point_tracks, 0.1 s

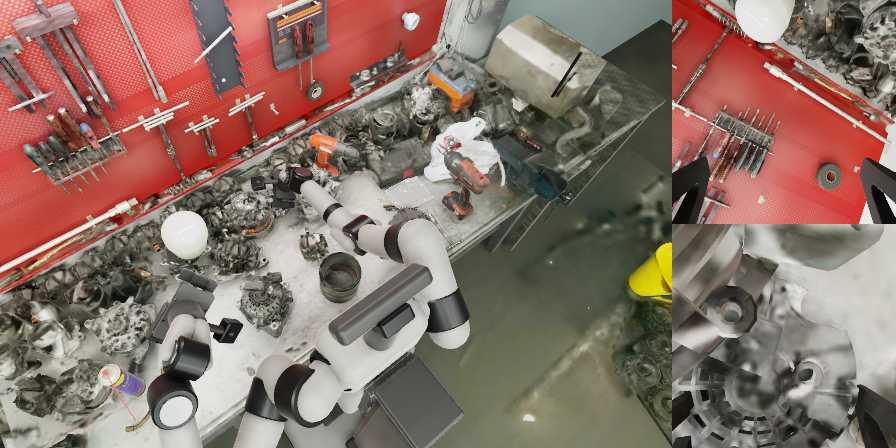R -199 -88 1460, -37 43 82, -17 -90 40, 87. L -304 138 817, -48 -23 85, -49 87 -4, 89. Camera 1232, 2 -51 -86
0: (287.3, 179.8, 1.361)
1: (279.6, 212.1, 1.439)
2: (275.8, 184.5, 1.482)
10: (188.2, 323.0, 0.716)
11: (161.9, 321.6, 0.815)
12: (190.8, 271.2, 0.819)

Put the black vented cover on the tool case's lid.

0: (286.9, 180.0, 1.362)
1: (279.1, 212.4, 1.438)
2: (275.3, 184.6, 1.482)
